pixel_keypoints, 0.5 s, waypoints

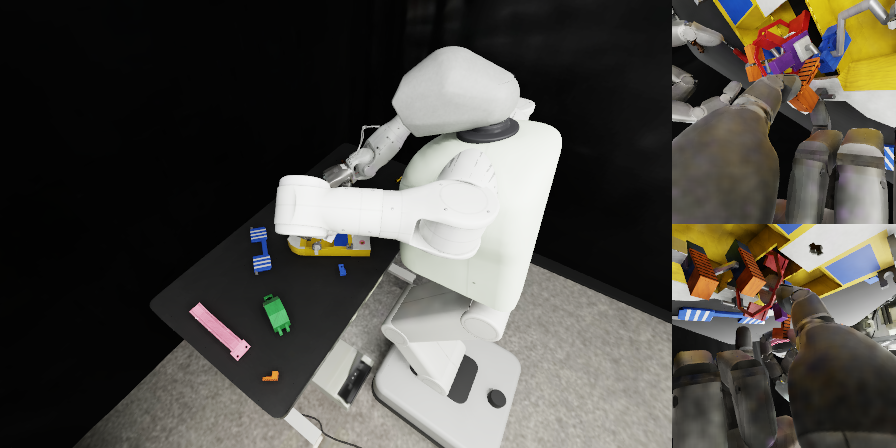R -34 -79 1187, -31 83 46, 95 24 21, 40, tips -49 -72 199, -47 -123 200, -24 -79 96, -4 -83 91, 16 -88 80. L -92 -1 1124, 24 20 95, -96 21 20, 18, tips -42 81 195, -42 108 195, -25 76 100, -5 79 94, 14 83 85. Camera 935, 0 -67 -74

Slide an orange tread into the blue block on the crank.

R502430502486467505498472505r500500500l500500500 L464489500473500498478499502t500500500i500500500r500500500
